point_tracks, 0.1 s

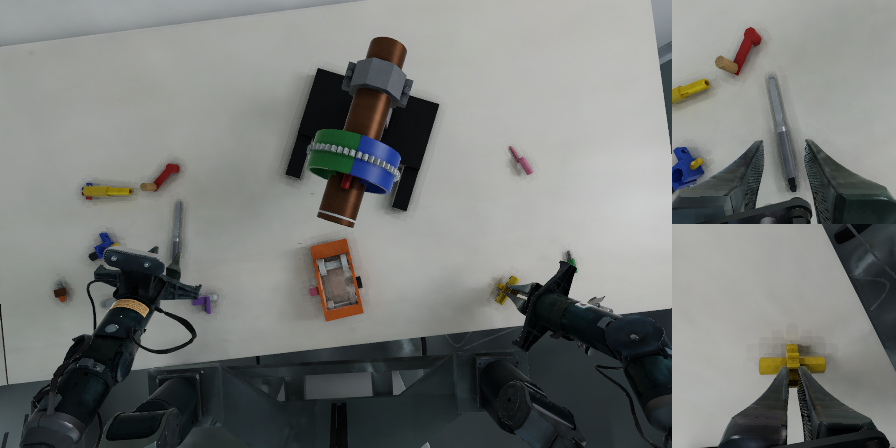R 338 132 646, -21 -11 97, -52 85 -2, 10. L -316 61 635, -4 -54 84, 95 23 19, 38. Camera 696, -1 -2 -100
0: (570.4, 317.5, 0.529)
1: (518.7, 287.1, 0.646)
2: (510.8, 300.5, 0.645)
10: (136.4, 304.6, 0.534)
11: (181.9, 260.0, 0.640)
12: (149.1, 253.4, 0.629)

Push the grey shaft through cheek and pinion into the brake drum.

0: (570.3, 317.7, 0.529)
1: (517.4, 289.4, 0.646)
2: (512.0, 298.5, 0.645)
10: (130.8, 314.1, 0.547)
11: (175.7, 265.2, 0.649)
12: (142.9, 260.8, 0.639)
